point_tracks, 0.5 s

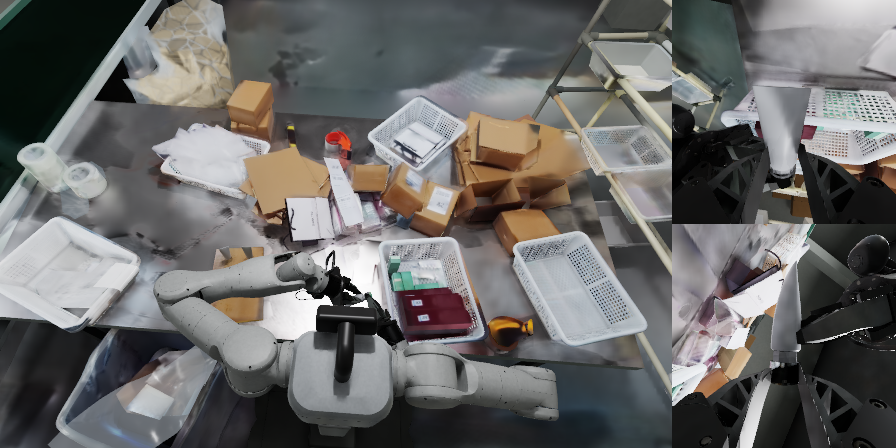R 107 236 1157, -44 -80 41, -42 -23 -88, 25. L 74 238 1166, 74 41 54, -5 -76 64, 27. Camera 1305, 2 -54 -84
0: (387.9, 332.1, 1.107)
1: (371.7, 297.9, 1.177)
2: (367.0, 297.2, 1.138)
10: (331.3, 286.0, 1.101)
11: (358.4, 291.3, 1.181)
12: (359.6, 304.2, 1.151)

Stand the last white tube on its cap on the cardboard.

0: (387.2, 332.2, 1.108)
1: (371.8, 298.2, 1.185)
2: (365.3, 297.2, 1.131)
10: (331.3, 285.9, 1.101)
11: (358.7, 294.9, 1.172)
12: (359.3, 300.5, 1.159)
